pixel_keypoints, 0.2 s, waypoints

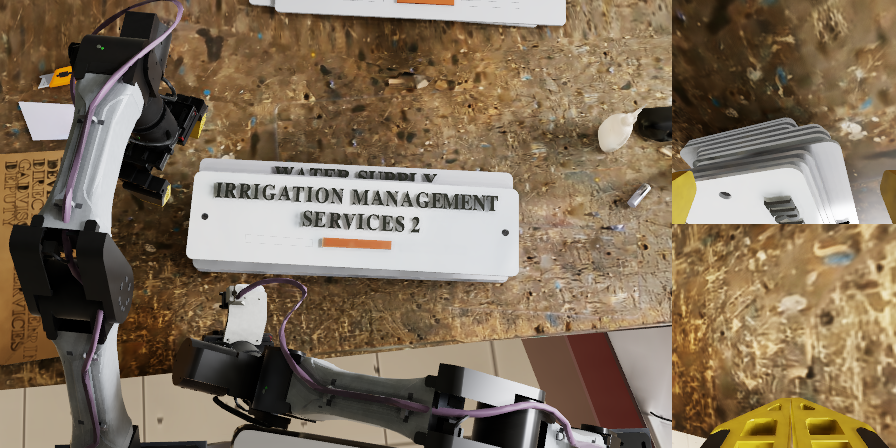R -163 169 1032, -41 -13 90, 90 10 42, 0. L -224 -88 1025, 11 38 92, 35 -88 32, 94. Camera 1060, 0 -27 -96

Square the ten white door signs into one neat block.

R411717500378677499395677501 L319354524364364522329470521
